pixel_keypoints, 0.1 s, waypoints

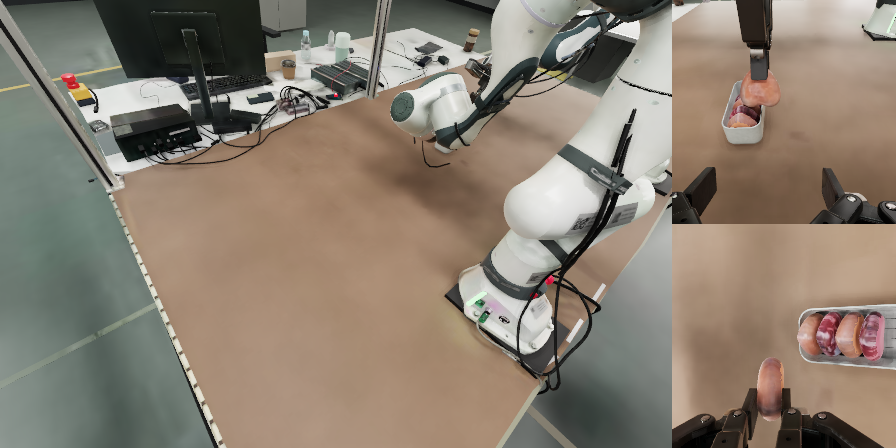R 477 -380 1069, -40 78 47, 65 -11 75, 24. L 367 -289 992, 60 -1 80, 63 61 -47, 87. Camera 673, 8 -66 -75

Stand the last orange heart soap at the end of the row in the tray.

R651294511629342518631344502 L595360490620386488592361494
